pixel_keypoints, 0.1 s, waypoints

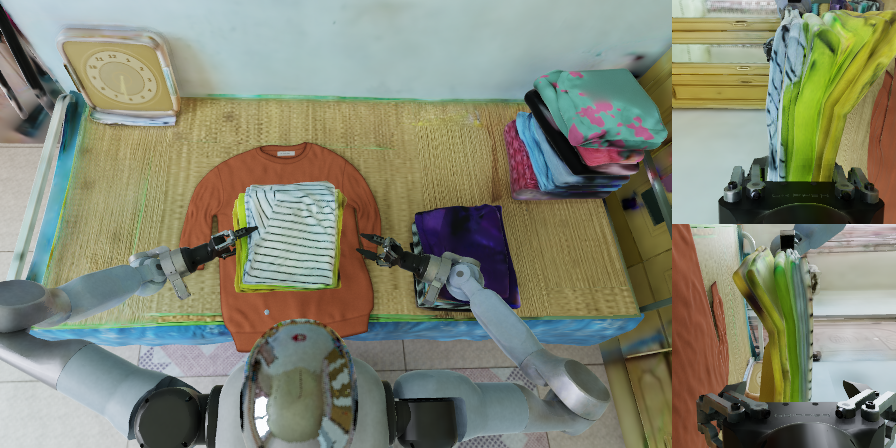R 58 48 1158, -93 -35 10, 5 -41 -91, 103. L -209 22 1148, 91 -38 19, -3 39 92, 53. Camera 1318, 6 -40 -91

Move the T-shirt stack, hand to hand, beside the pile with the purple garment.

R554546503509534502514508503 L378539499422516484420509515
